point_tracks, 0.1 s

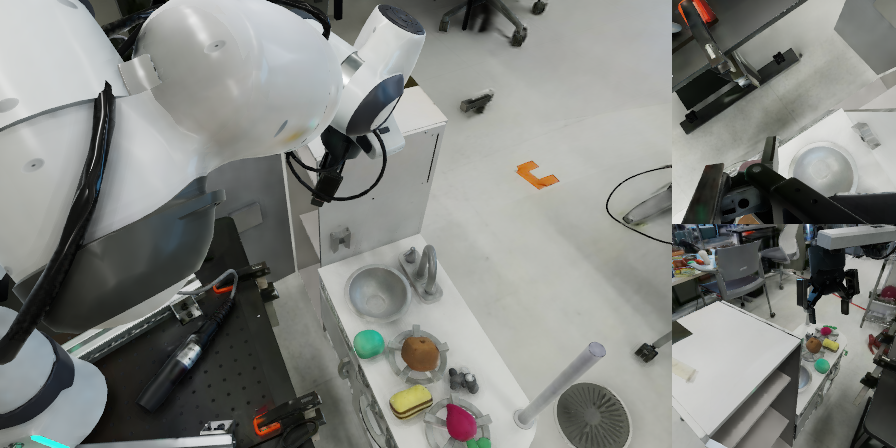R -30 -68 860, -34 56 76, 14 -77 62, 89. Camera 1029, 0 -62 -78
0: (342.4, 141.1, 0.769)
1: (314.5, 208.9, 0.826)
2: (324.1, 165.9, 0.894)

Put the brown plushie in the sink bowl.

0: (368.2, 174.5, 0.763)
1: (348.4, 243.4, 0.822)
2: (352.0, 197.1, 0.890)
